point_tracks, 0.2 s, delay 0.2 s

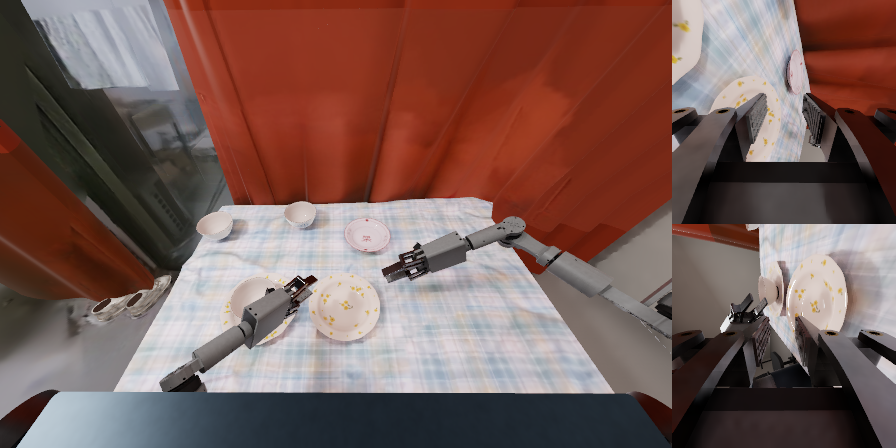R 148 139 623, -89 41 21, 43 58 69, 27. L -74 172 621, 54 -21 81, 32 -84 -43, 40. Base. Camera 696, -1 -71 -71
0: (432.3, 257.8, 0.599)
1: (387.5, 270.7, 0.607)
2: (392.1, 278.1, 0.639)
10: (275.9, 309.4, 0.523)
11: (312.0, 278.7, 0.608)
12: (306.1, 294.4, 0.634)
base: (0.000, 0.000, 0.000)

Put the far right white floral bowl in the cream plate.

0: (432.3, 257.8, 0.599)
1: (387.4, 270.6, 0.607)
2: (392.1, 278.1, 0.640)
10: (276.2, 290.5, 0.529)
11: (312.0, 262.2, 0.613)
12: (306.1, 278.9, 0.640)
